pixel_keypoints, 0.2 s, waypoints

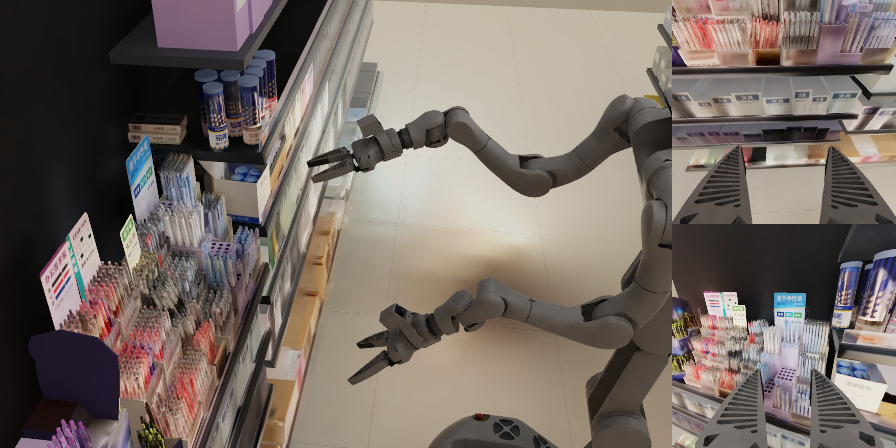R -57 -142 1970, -94 34 3, -18 -56 81, 71. L 54 354 1893, -75 46 48, 19 -55 81, 119. Base. Camera 1385, 0 -83 -56

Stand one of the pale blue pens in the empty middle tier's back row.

R521398500481433502476409498 L557680500525681498516733502 B519503500
